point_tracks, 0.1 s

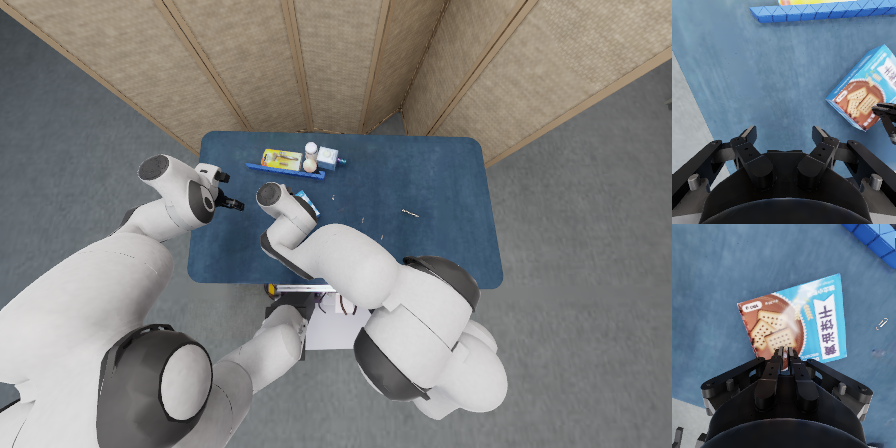R -180 -20 834, -1 18 98, 93 -37 7, 7. L -409 -69 752, -1 18 98, 98 21 -3, 85. Camera 889, 1 -18 -98
0: (287.5, 212.6, 0.716)
1: (291.2, 220.4, 0.833)
2: (297.2, 218.1, 0.835)
10: (211.4, 196.5, 0.634)
11: (243.6, 209.2, 0.751)
12: (217.5, 203.5, 0.754)

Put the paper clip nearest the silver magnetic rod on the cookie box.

0: (287.0, 212.8, 0.720)
1: (291.6, 220.1, 0.837)
2: (296.0, 218.4, 0.839)
10: (211.3, 196.6, 0.634)
11: (243.6, 209.2, 0.751)
12: (217.5, 203.5, 0.754)
